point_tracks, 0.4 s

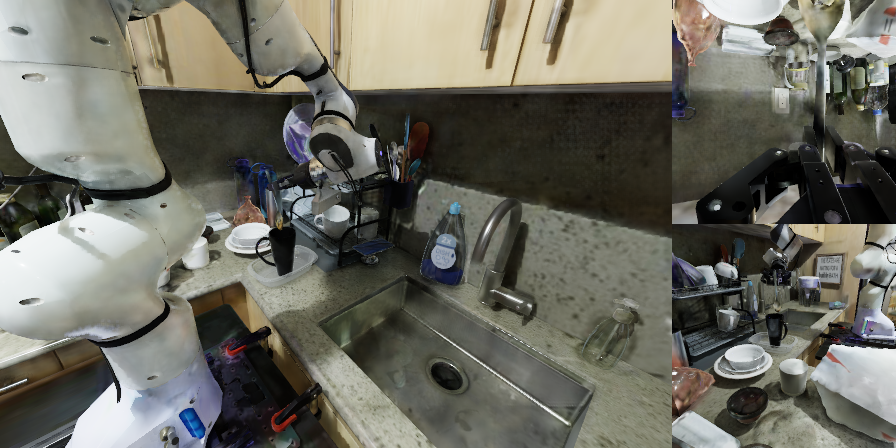R -187 -112 802, -84 14 53, -46 34 -82, 10. Camera 702, 2 -91 -41
0: (304.7, 176.9, 0.738)
1: (276.8, 185.2, 0.814)
2: (270.2, 187.5, 0.789)

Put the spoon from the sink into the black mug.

0: (306.0, 175.6, 0.746)
1: (277.5, 183.8, 0.819)
2: (273.1, 185.3, 0.803)
